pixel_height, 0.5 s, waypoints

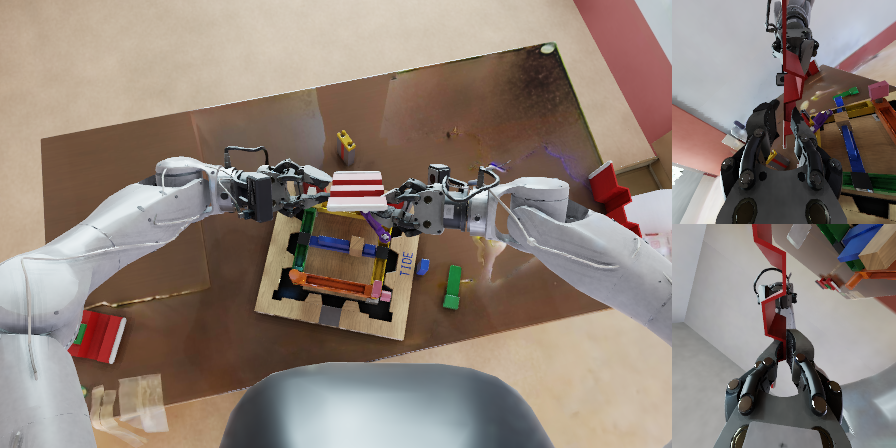R 61 751 250, -95 26 15, 3 57 -82, 3. L -17 775 287, 100 -5 0, 3 57 -82, 16. Camera 1005, 0 96 28, 100 0 0

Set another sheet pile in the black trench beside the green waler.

R374206254500500500497 L335188231500500500501
